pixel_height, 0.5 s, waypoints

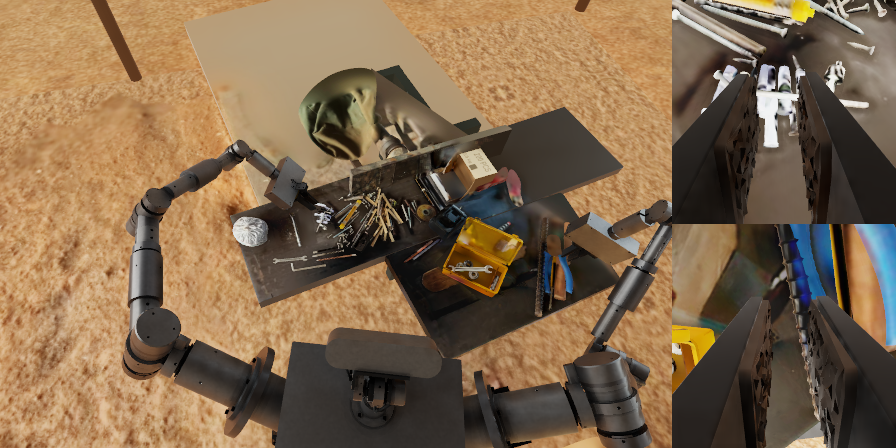R 669 1097 584, -23 96 14, 83 27 -49, 12. L -82 1168 811, 68 71 -20, -27 0 -96, 14. Camera 1240, 0 85 53, 100 0 0

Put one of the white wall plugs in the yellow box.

R570254144500500499499 L314211025500501500501
